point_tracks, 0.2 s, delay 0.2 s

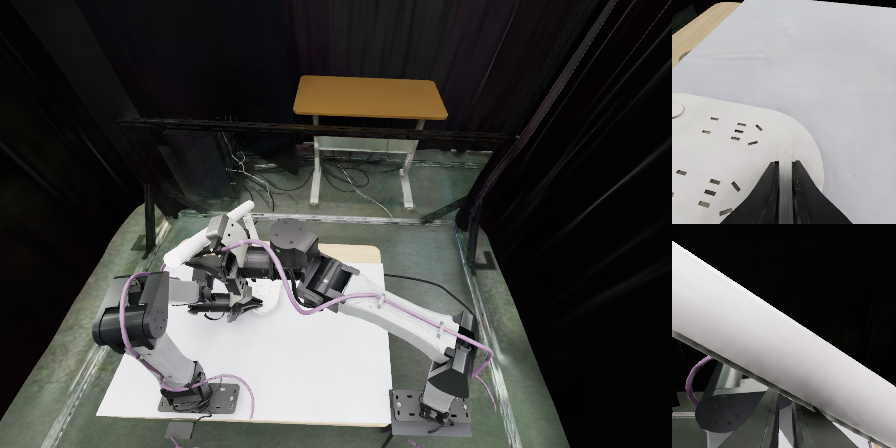R -248 62 481, -100 -6 -6, 1 -78 63, 8. L -251 257 891, 86 17 49, 21 75 -62, 7. Camera 904, 3 -62 -78
0: (263.7, 263.0, 0.489)
1: (191.5, 266.4, 0.472)
2: (196.7, 252.9, 0.490)
10: (218.8, 302.5, 0.832)
11: (258.4, 307.5, 0.882)
12: (258.1, 299.6, 0.899)

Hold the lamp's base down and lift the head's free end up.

0: (263.9, 259.0, 0.486)
1: (191.3, 261.4, 0.470)
2: (196.5, 248.2, 0.487)
10: (218.2, 303.5, 0.836)
11: (256.3, 309.6, 0.896)
12: (255.9, 301.8, 0.913)
